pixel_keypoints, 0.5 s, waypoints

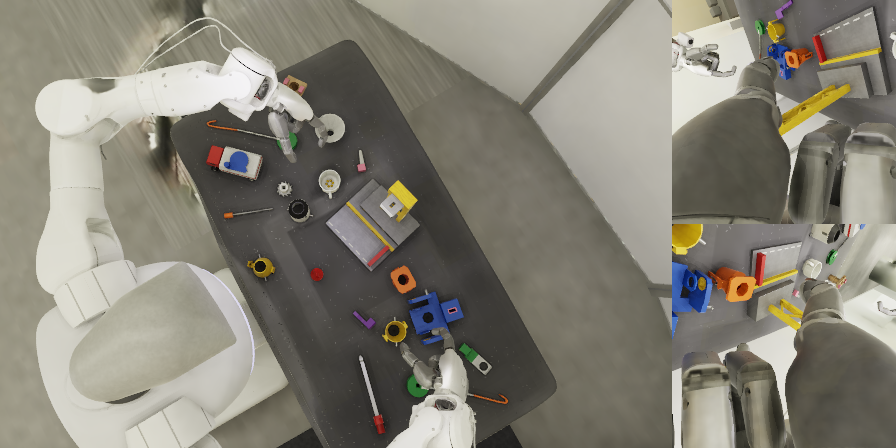R 189 272 1065, -48 -29 83, -87 24 -42, 75, tips -57 -55 199, -56 -141 198, -23 -77 97, -4 -81 91, 15 -88 82. L -76 -170 1070, 8 79 61, 68 -49 55, 71, tips -53 59 200, -53 144 199, -21 75 100, -1 76 94, 18 83 84. Camera 1322, 0 -16 -99

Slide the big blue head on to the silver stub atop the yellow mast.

R621727541608673537572694546t499502500i499498500 L460315500480379498453401502
